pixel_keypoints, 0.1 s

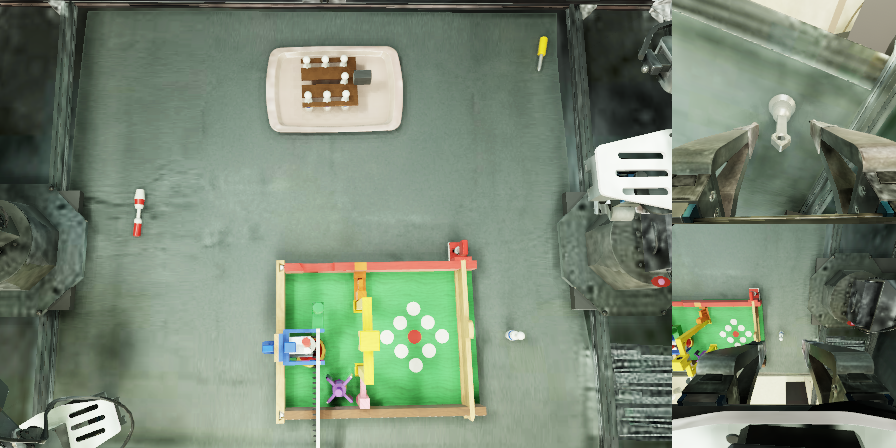R 284 -18 537, -2 19 98, 100 0 2, 35. L -342 272 763, -1 18 98, -94 33 -7, 44. Camera 858, 2 -18 -98

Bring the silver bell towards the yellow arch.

R860422500754473500813473500 L222808513240797511286771511
